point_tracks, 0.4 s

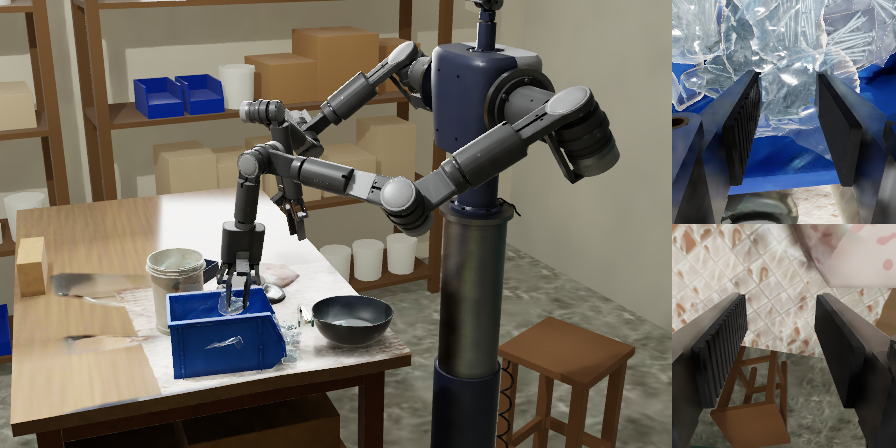R -103 23 2134, 13 91 39, -50 -28 82, 38. L -223 175 1795, -14 89 43, -97 -4 -23, 29. Camera 908, 0 -94 -34
0: (290.2, 191.0, 2.086)
1: (302.4, 236.0, 2.110)
2: (292.3, 229.7, 2.157)
10: (241.2, 255.5, 1.743)
11: (225.4, 302.2, 1.789)
12: (247.4, 302.5, 1.801)

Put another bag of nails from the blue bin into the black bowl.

0: (290.2, 191.0, 2.086)
1: (302.4, 236.0, 2.109)
2: (292.1, 229.5, 2.158)
10: (285.4, 253.4, 1.776)
11: (276.5, 301.1, 1.824)
12: (296.5, 299.9, 1.829)
